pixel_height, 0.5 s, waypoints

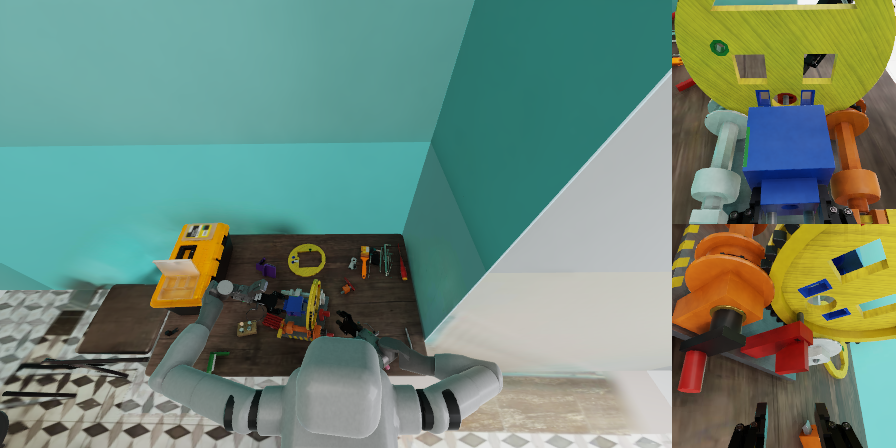R 0 1110 390, -62 43 65, 5 -81 58, 40. L -235 1072 431, 87 49 -8, -9 0 -100, 44. Camera 1192, -1 77 64, 100 1 0

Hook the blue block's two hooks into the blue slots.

R339318081499500500499 L288305114500506502456
